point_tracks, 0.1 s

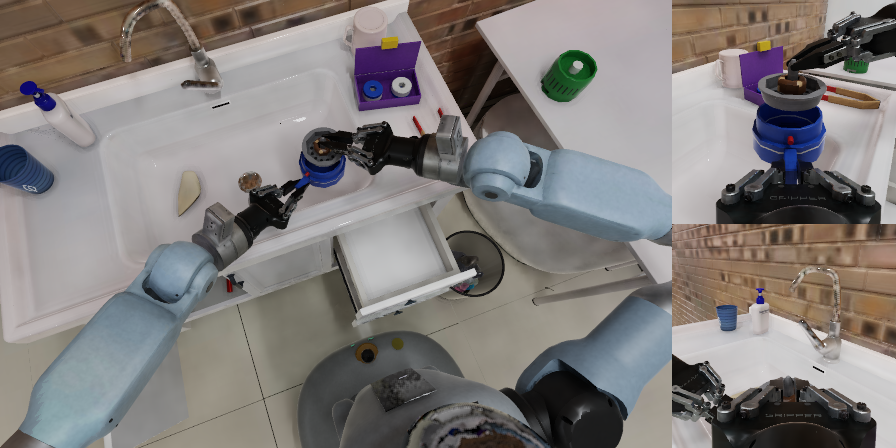R -19 -153 686, -90 -22 37, 34 -90 28, 13. L -65 -82 760, 58 -53 62, 77 61 -20, 14. Camera 1339, 0 -30 -95
0: (388.1, 149.8, 0.642)
1: (322.2, 147.6, 0.682)
2: (328.4, 132.7, 0.691)
10: (262.0, 214.0, 0.686)
11: (310.0, 188.4, 0.757)
12: (297.3, 178.5, 0.764)

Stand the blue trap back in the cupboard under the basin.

0: (388.1, 150.5, 0.641)
1: (323.3, 145.4, 0.683)
2: (327.1, 136.2, 0.688)
10: (263.8, 212.8, 0.685)
11: (309.0, 185.0, 0.758)
12: (301.5, 179.2, 0.761)
